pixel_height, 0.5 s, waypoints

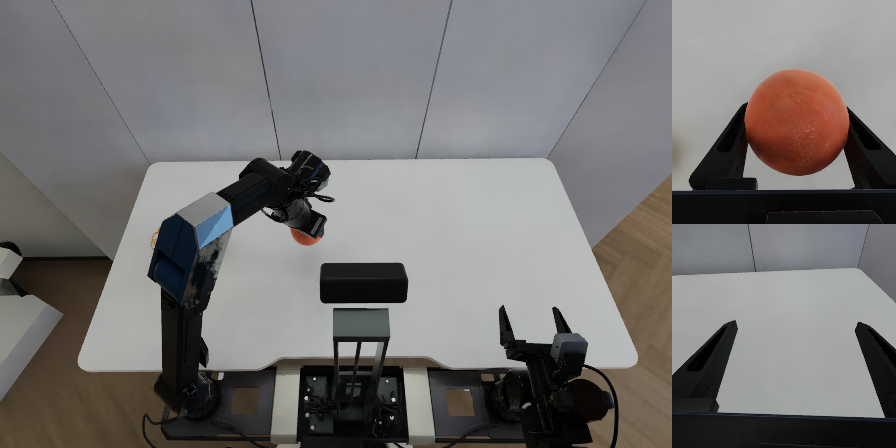R 359 692 267, 3 1 100, 100 4 -3, 97. L -72 705 473, 16 95 28, 86 0 -51, 68. Camera 830, -1 82 57, 100 1 0

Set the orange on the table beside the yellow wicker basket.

L247203131500439500460
